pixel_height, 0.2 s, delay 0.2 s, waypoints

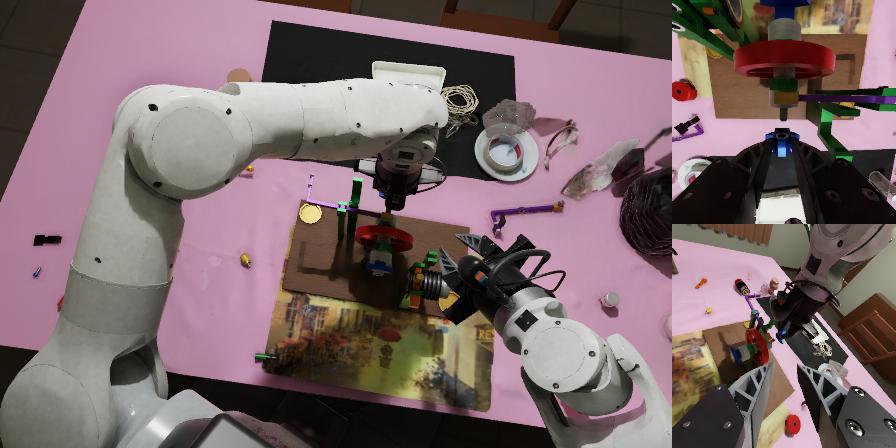R 179 654 185, -30 65 70, 66 -39 64, 27. L 107 785 338, 1 100 1, -99 1 17, 20. Camera 960, 0 95 33, 100 0 0

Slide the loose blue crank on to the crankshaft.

R457249306500500501499 L392193164499501501480
